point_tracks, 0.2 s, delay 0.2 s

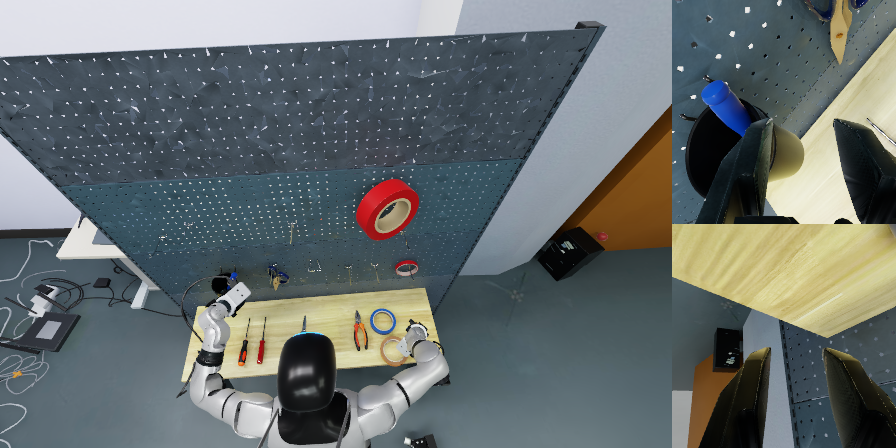R 307 384 1092, 33 14 93, -72 -60 35, 30. L -318 232 981, 14 -16 98, 66 75 3, 36. Camera 1198, -1 -63 -77
0: (416.9, 335.2, 0.980)
1: (425.1, 333.3, 1.083)
2: (413.9, 323.5, 1.100)
10: (220.8, 310.1, 0.864)
11: (245.3, 300.5, 0.982)
12: (234.0, 287.8, 0.980)

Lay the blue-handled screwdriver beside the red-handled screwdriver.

0: (416.8, 335.2, 0.980)
1: (425.1, 333.3, 1.083)
2: (413.9, 323.5, 1.100)
10: (209.8, 307.5, 0.854)
11: (235.5, 290.4, 0.970)
12: (220.1, 282.1, 0.965)
